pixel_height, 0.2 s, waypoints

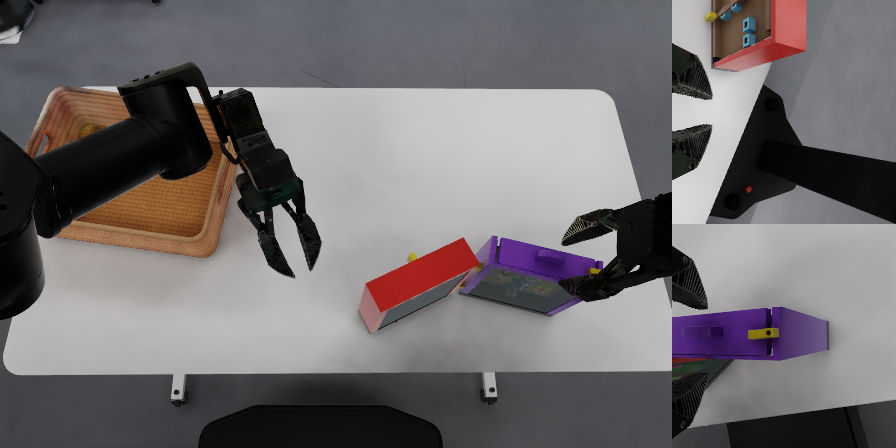R 341 667 221, -34 94 8, -27 -1 -96, 59. L -41 711 225, 31 70 -65, -90 0 -43, 24. Camera 872, 2 92 39, 100 -2 0

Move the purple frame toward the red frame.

R558269226504505508501 L300268161500501501501
